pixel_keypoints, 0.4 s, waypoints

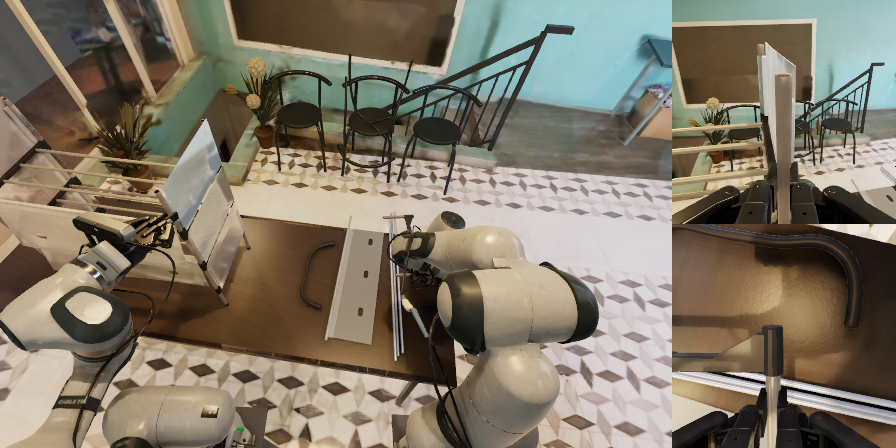R 276 180 1158, -11 55 83, 8 83 -55, 12. L -401 -18 779, 34 -56 75, 94 27 -22, 14. Camera 1116, 0 -63 -78

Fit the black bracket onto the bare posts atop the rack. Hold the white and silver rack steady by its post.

R578523384553545379554554384 L297535504340491504333488501
